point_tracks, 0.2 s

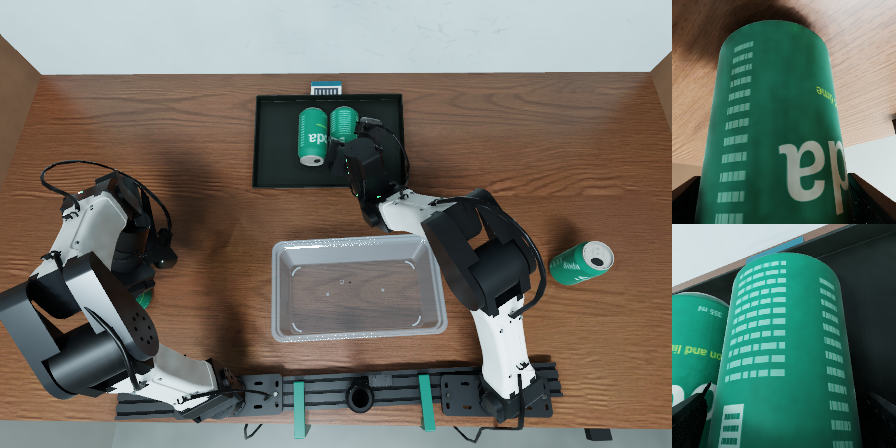R 23 -182 869, -24 -66 71, 92 8 39, 76. L -415 122 729, -45 67 60, 67 69 -27, 66. Camera 808, -2 -35 -94
0: (361.4, 173.9, 0.783)
1: (326.3, 140.6, 0.850)
2: (364.8, 147.4, 0.888)
10: (126.0, 248.2, 0.658)
11: (130.3, 304.8, 0.717)
12: (107.1, 271.4, 0.741)

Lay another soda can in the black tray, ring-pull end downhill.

0: (362.3, 171.8, 0.769)
1: (326.8, 137.9, 0.836)
2: (366.0, 145.0, 0.873)
10: (118.1, 240.0, 0.630)
11: (125.0, 297.7, 0.694)
12: (101.5, 265.7, 0.715)
